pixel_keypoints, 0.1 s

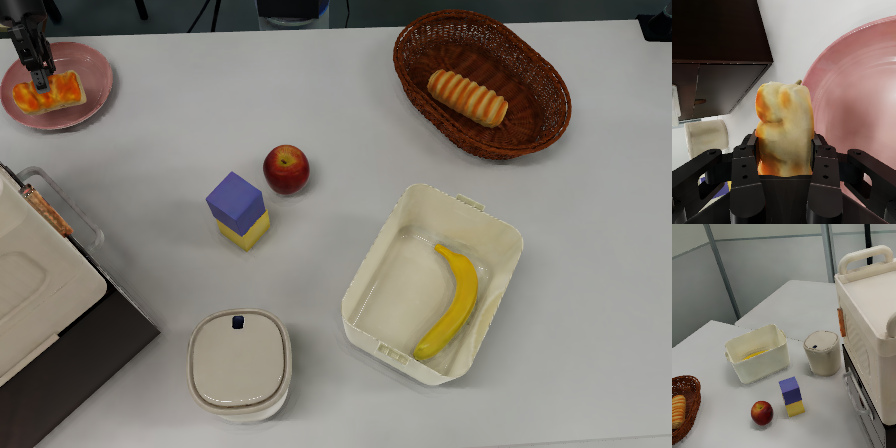R -497 -239 965, 25 95 16, -19 -12 97, 39. Camera 862, 2 -43 -90

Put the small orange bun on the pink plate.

R192193510214297529217299490
